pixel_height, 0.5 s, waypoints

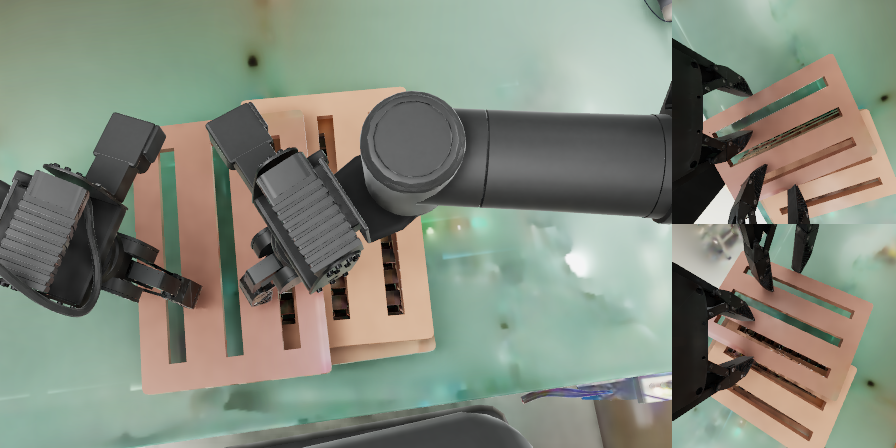R -67 786 152, -15 99 -1, 84 13 53, 69. L -215 787 136, 12 99 -1, 94 -12 -33, 68. Camera 873, -3 97 25, 100 3 0

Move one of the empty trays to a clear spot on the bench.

R214298093500498505496 L106308091499500494497
